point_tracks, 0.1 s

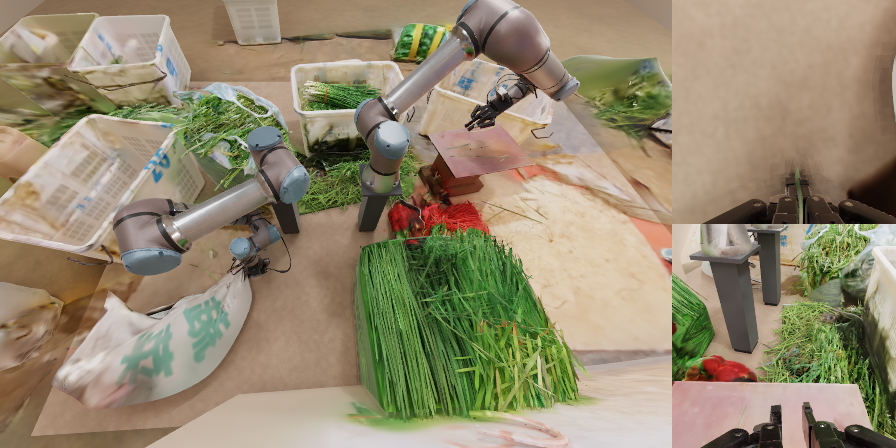R 645 -472 1093, -73 51 46, -31 -84 44, 19. L -382 233 1142, -3 47 88, -91 36 -22, 5. Camera 1147, 3 -47 -88
0: (495.0, 108.2, 1.038)
1: (471.3, 129.3, 1.084)
2: (466.7, 124.0, 1.102)
10: (253.8, 262.5, 1.036)
11: (258.3, 271.0, 1.139)
12: (263.0, 269.1, 1.144)

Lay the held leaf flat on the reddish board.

0: (487.2, 100.3, 1.001)
1: (462.3, 121.9, 1.050)
2: (458.1, 116.6, 1.067)
10: (245.6, 261.2, 0.963)
11: (251.7, 270.2, 1.066)
12: (255.8, 268.5, 1.071)
